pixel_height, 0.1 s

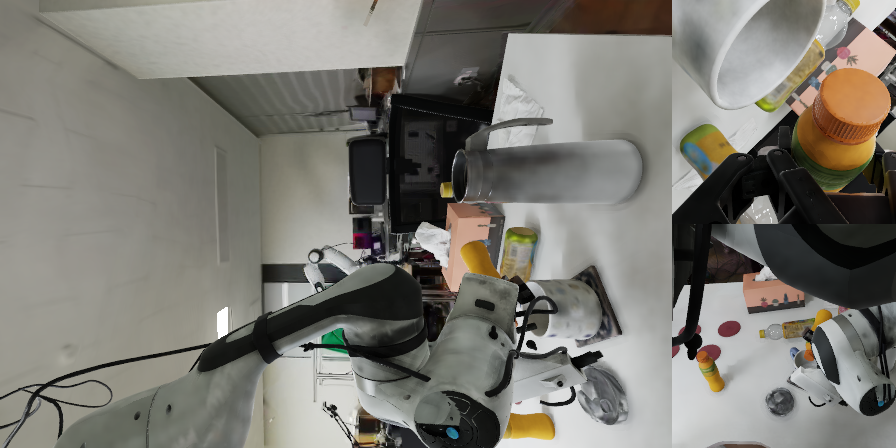R 608 234 -34, 79 46 -40, 60 -70 39, 47. Camera 386, 97 -7 -25, 7 100 0

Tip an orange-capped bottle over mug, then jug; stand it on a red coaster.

R486280157490498495460
